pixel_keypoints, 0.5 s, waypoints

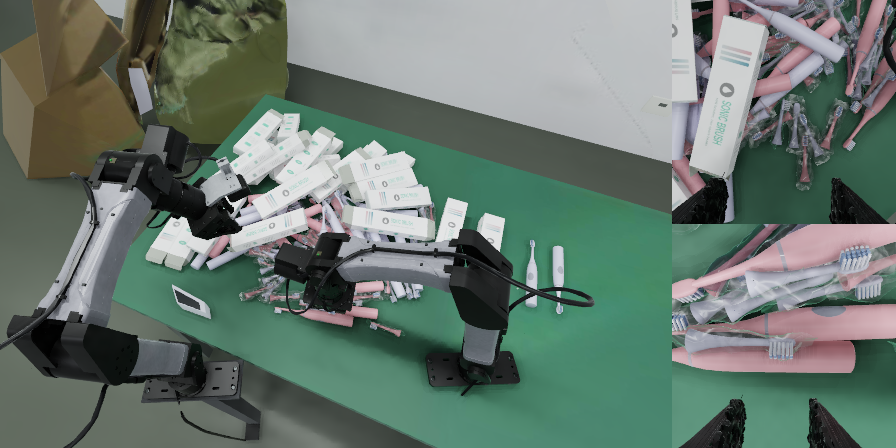R -12 181 830, 1 48 88, 98 16 -10, 32. L -211 -9 740, 47 28 84, 45 74 -50, 50. Camera 884, 0 -56 -83

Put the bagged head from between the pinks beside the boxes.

R495599574487627558505632559 L348464500402515498391473502
